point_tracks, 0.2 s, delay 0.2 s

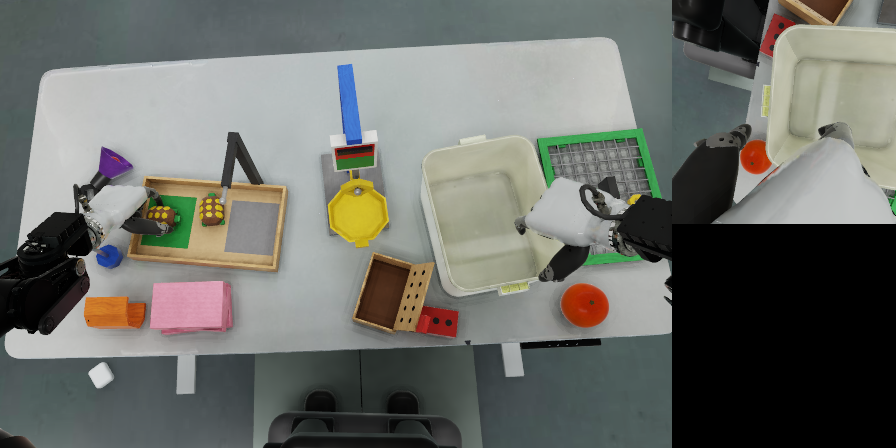R 293 39 743, -4 46 89, -26 -86 44, 60, tips 41 84 228, 50 164 224, 11 109 168, -6 123 161, -22 138 155. L -321 -6 966, 46 21 86, -44 -79 43, 45, tips -42 91 230, -51 154 229, -16 105 170, 1 120 164, 17 134 159. Camera 869, -5 -29 -96
0: (581.0, 210.2, 0.637)
1: (555.3, 276.9, 0.726)
2: (530.6, 226.8, 0.761)
3: (0.041, 0.084, 0.228)
4: (0.050, 0.164, 0.224)
5: (0.011, 0.109, 0.168)
6: (-0.006, 0.123, 0.161)
7: (-0.022, 0.138, 0.155)
10: (106.9, 204.9, 0.862)
11: (156.4, 207.1, 0.979)
12: (166.9, 234.8, 0.952)
13: (-0.042, 0.091, 0.230)
14: (-0.051, 0.154, 0.229)
15: (-0.016, 0.105, 0.170)
16: (0.001, 0.120, 0.164)
17: (0.017, 0.134, 0.159)

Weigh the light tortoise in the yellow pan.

0: (581.1, 210.3, 0.637)
1: (555.3, 276.9, 0.726)
2: (530.7, 227.0, 0.761)
3: (0.041, 0.083, 0.228)
10: (103.9, 204.2, 0.828)
11: (159.7, 210.5, 0.940)
12: (167.9, 232.7, 0.915)
